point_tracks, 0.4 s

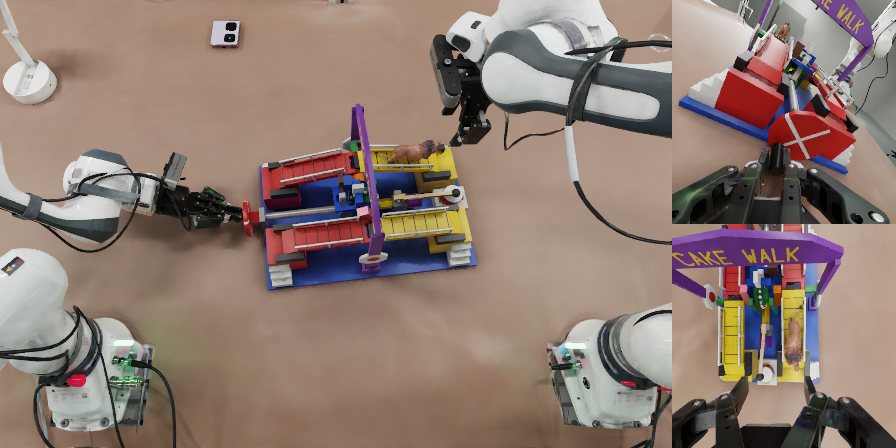R 222 -185 882, -17 41 90, -14 -91 39, 66. L -231 -19 1070, 94 22 27, 8 61 -79, 17. Camera 1027, -1 -35 -94
0: (480.7, 84.0, 0.775)
1: (457.6, 145.8, 0.866)
2: (447.0, 108.5, 0.899)
10: (182.8, 203.3, 1.038)
11: (235.3, 220.4, 1.055)
12: (236.7, 210.9, 1.085)

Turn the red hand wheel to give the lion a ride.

0: (480.7, 84.0, 0.775)
1: (457.6, 145.7, 0.866)
2: (447.0, 108.5, 0.899)
10: (181.9, 193.3, 1.044)
11: (234.6, 207.4, 1.070)
12: (235.2, 202.5, 1.086)
